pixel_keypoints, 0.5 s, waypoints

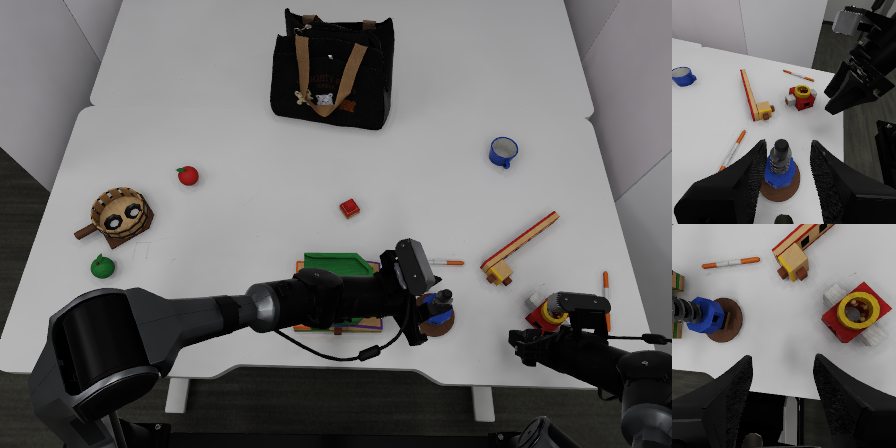R 316 184 746, -23 0 97, 97 10 23, 56. L 157 110 714, 84 7 55, 24 84 -48, 40. Camera 848, 0 -45 -90

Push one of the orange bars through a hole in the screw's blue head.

R763703513693653517725688508 L562645455614637508584591500
